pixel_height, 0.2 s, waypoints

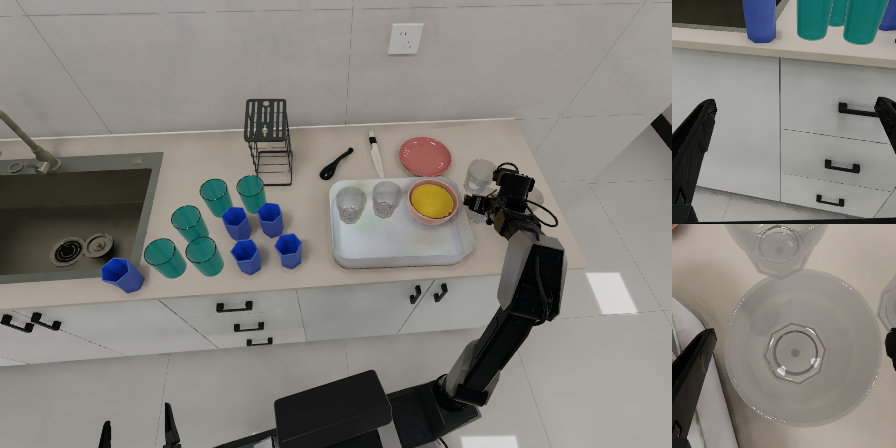R 443 791 564, 19 66 73, 97 0 -25, 105. L -367 782 28, -29 2 96, 96 -1 29, 106. Camera 869, 2 85 52, 100 -2 0

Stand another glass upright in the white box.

R485202070499499500459
